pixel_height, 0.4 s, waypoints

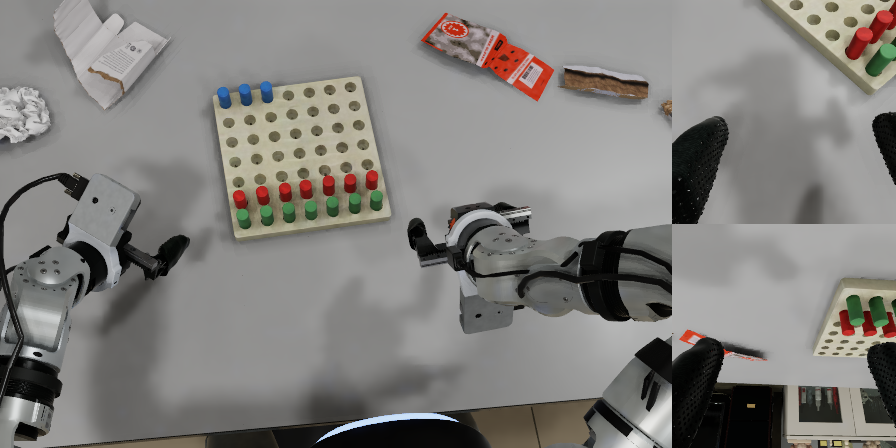R 125 855 309, -10 85 52, -98 0 -19, 78. L -204 890 320, 40 65 65, 86 -1 -51, 78. Camera 963, 0 94 34, 100 0 0

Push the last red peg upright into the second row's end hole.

R455221109500499500501 L146216082504500499500
